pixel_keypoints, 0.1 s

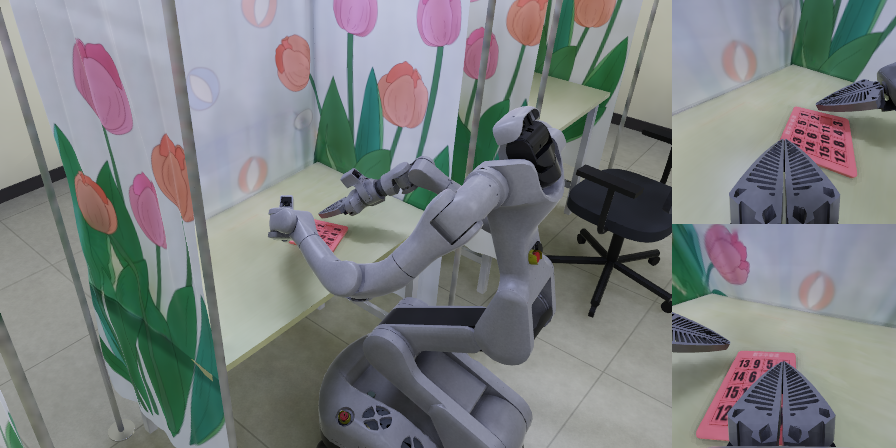R -44 -32 2149, -77 34 54, 32 -54 78, 0. L -143 28 2059, 2 9 100, 100 1 -2, 0. Base. Camera 1243, 0 -83 -56

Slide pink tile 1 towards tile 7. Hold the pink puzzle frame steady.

R512466500485487500487483500 L452507502459513502453513502 B500500500
